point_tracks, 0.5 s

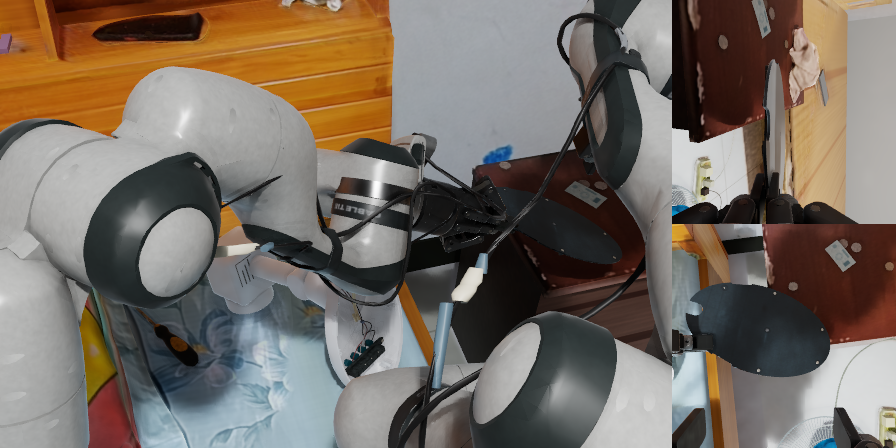R 365 -74 954, -3 49 87, 99 -10 9, 89. L 252 0 1100, 88 17 45, 42 -72 -56, 7. Camera 915, 0 -73 -68
0: (659.4, 106.9, 0.850)
1: (580.4, 170.1, 0.950)
2: (662.3, 162.2, 0.959)
10: (441.1, 209.3, 1.046)
11: (512.5, 217.4, 1.092)
12: (502.5, 230.3, 1.107)

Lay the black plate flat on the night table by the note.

0: (667.3, 104.4, 0.839)
1: (592.2, 165.6, 0.946)
2: (676.2, 151.0, 0.949)
10: (477.0, 205.7, 1.108)
11: (542.3, 206.6, 1.157)
12: (536.0, 216.4, 1.168)
